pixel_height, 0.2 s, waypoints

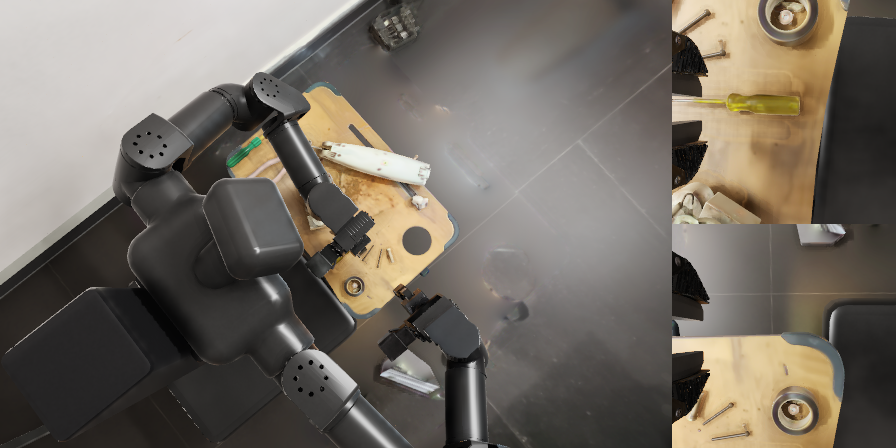R 182 1358 -25, -12 98 14, -64 -18 75, 25. L 43 1403 125, 1 100 -1, -70 1 72, 19. Camera 1460, 0 99 12, 100 0 0

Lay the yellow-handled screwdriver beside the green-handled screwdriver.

R411301105501499500501 L352243054500500500499
